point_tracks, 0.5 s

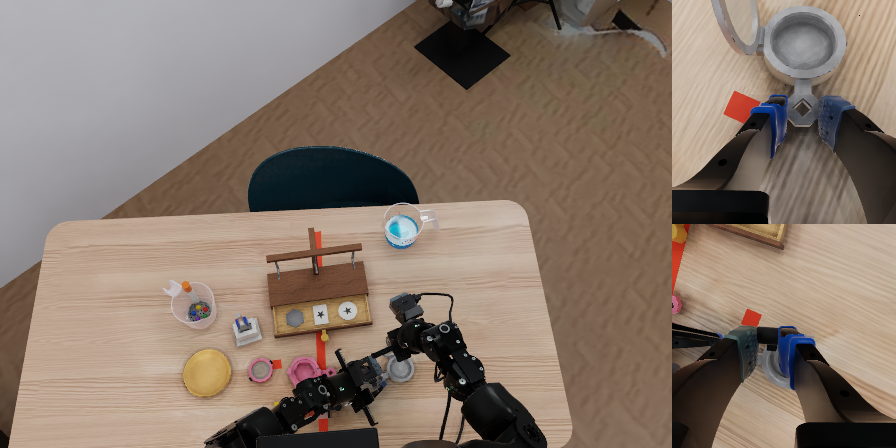R 121 239 1226, -33 21 92, 88 -29 38, 15. L 90 328 1268, 71 -5 70, 44 81 -39, 22. Camera 1299, -1 -44 -90
0: (422.0, 338.7, 1.115)
1: (387.9, 343.9, 1.219)
2: (402.1, 337.6, 1.232)
10: (338.2, 392.7, 1.183)
11: (383.0, 387.8, 1.259)
12: (373.7, 369.7, 1.276)

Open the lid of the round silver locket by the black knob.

0: (416.8, 331.4, 1.124)
1: (386.1, 336.4, 1.230)
2: (394.2, 332.9, 1.238)
10: (338.1, 392.5, 1.184)
11: (380.4, 382.8, 1.264)
12: (376.0, 374.3, 1.272)
